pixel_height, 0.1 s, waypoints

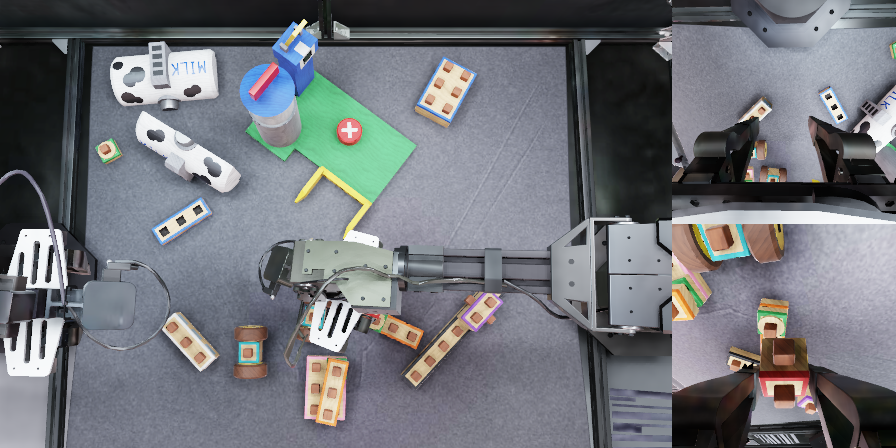R 52 742 -28, 35 91 -22, 34 9 94, 31. L -316 645 -13, 3 100 0, 1 0 100, 53. Camera 844, 0 99 12, 100 0 0

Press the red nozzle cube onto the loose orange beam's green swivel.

R380323090505489483469 L086295196501499502501
